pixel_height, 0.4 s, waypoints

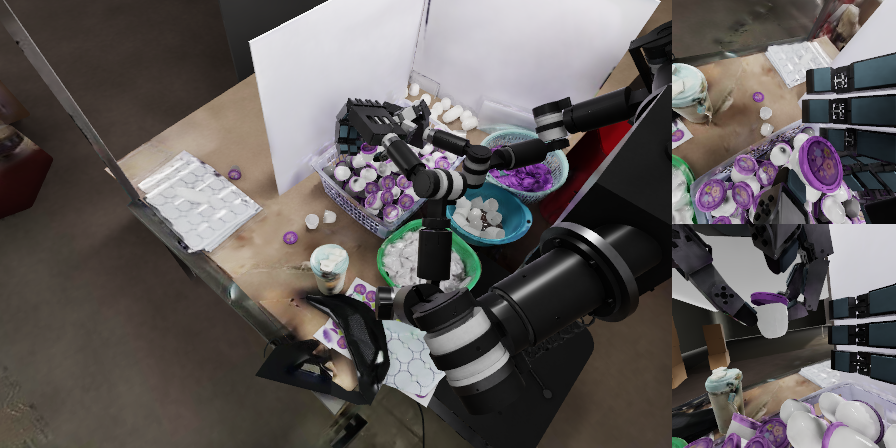R 97 879 818, -64 -8 -76, 55 -74 -39, 70, tips -111 -54 138, -126 -133 138, -102 -154 138, -78 -173 131. L 86 895 762, -22 95 -23, -87 -8 49, 26, tips -112 65 131, -110 114 128, -71 114 125, -50 134 118. Camera 1208, 0 86 51, 100 0 0

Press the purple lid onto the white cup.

R366140325500500500499t500500500i499499500m500500500r500500500 L366154310500500500499t500499500i500500500m500501500r501499500
